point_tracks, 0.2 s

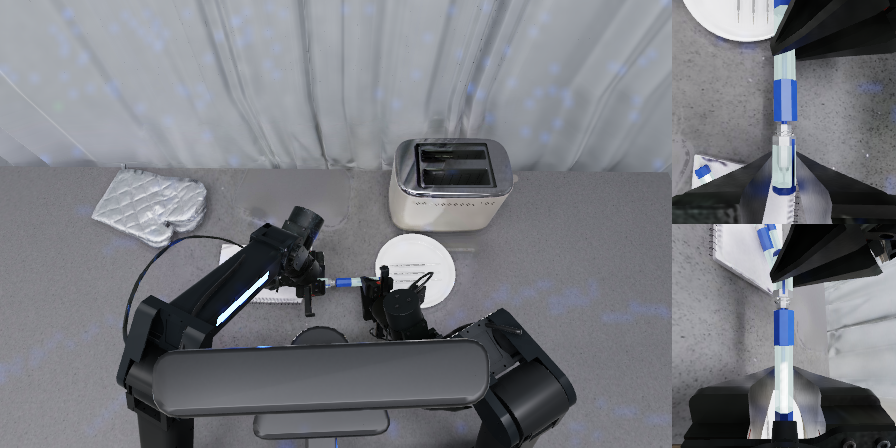R 59 128 875, -39 -41 82, 3 -90 -44, 17. L -31 124 867, 29 38 88, 5 91 -41, 18. Camera 929, -2 -47 -89
0: (392.0, 317.1, 0.776)
1: (363.2, 290.7, 0.883)
2: (364.2, 276.4, 0.867)
10: (300.5, 265.7, 0.761)
11: (321.6, 290.9, 0.859)
12: (320.9, 273.6, 0.874)

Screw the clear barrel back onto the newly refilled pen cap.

0: (391.5, 317.0, 0.775)
1: (362.9, 287.5, 0.878)
2: (363.4, 279.7, 0.870)
10: (300.5, 265.5, 0.761)
11: (321.4, 286.6, 0.863)
12: (321.1, 277.5, 0.871)
